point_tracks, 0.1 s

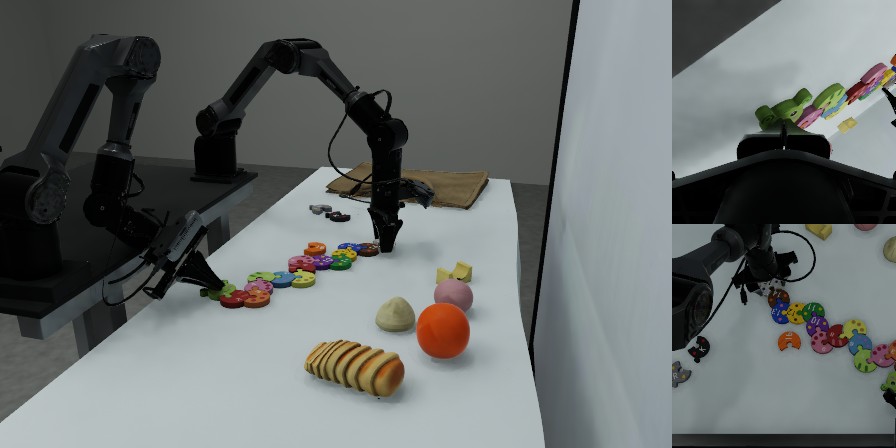R -206 103 994, 79 57 22, 42 -77 48, 0. L 98 34 1183, -1 94 35, -13 -35 93, 49. Camera 459, 0 -94 -34
0: (155.2, 244.5, 0.968)
1: (212.4, 288.8, 0.989)
2: (218.5, 279.2, 0.999)
10: (386.3, 184.3, 1.141)
11: (380.8, 234.8, 1.215)
12: (387.7, 247.4, 1.151)

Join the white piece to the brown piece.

0: (155.0, 244.8, 0.968)
1: (210.6, 290.8, 0.990)
2: (217.0, 281.4, 1.000)
10: (385.9, 186.4, 1.143)
11: (382.7, 240.5, 1.197)
12: (385.3, 245.3, 1.173)
